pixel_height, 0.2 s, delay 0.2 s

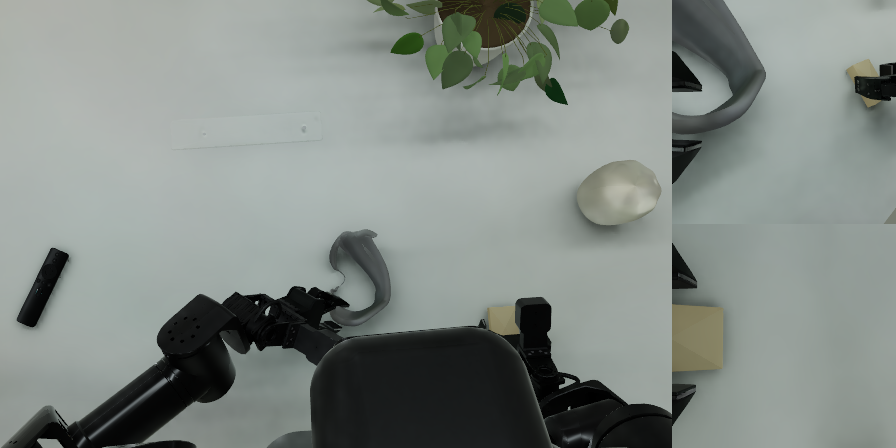R 305 1167 6, -3 87 50, 100 0 6, 71. L 0 1118 24, 60 80 6, -32 31 -90, 37. Camera 1186, 0 99 16, 100 0 0

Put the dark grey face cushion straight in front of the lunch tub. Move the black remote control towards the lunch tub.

R506326035500499500501 L330315084500500500502
